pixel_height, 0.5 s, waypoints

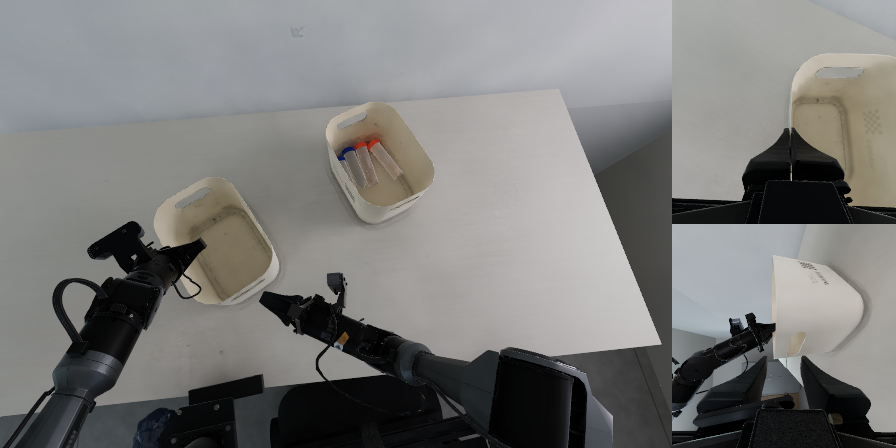R -117 593 49, -91 13 39, 11 99 -5, 45. L -320 592 129, -25 86 45, 82 -5 56, 2. Camera 733, 0 95 32, 100 0 0

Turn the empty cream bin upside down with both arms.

R243287135501502505499 L171260140501494501498
